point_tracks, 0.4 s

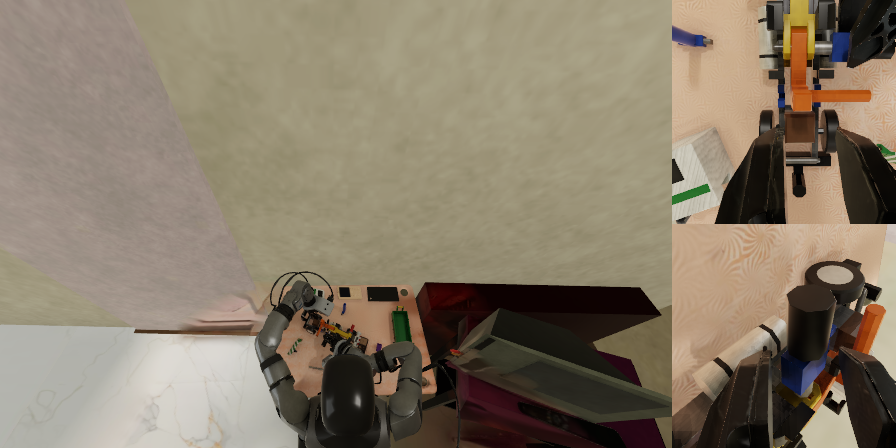R -32 452 1040, -56 -1 83, -59 -69 -42, 31. L -66 350 1012, 30 72 63, -41 69 -59, 23. Camera 1145, 2 -64 -77
0: (346.0, 351.1, 0.941)
1: (331.8, 341.8, 1.051)
2: (324.0, 335.2, 1.030)
10: (307.3, 298.3, 0.936)
11: (316.2, 320.3, 0.999)
12: (321.3, 310.2, 1.024)

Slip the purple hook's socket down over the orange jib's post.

0: (347.3, 352.4, 0.933)
1: (332.6, 343.1, 1.042)
2: (324.8, 336.6, 1.021)
10: (307.3, 298.3, 0.936)
11: (316.2, 320.4, 0.998)
12: (321.4, 310.1, 1.025)
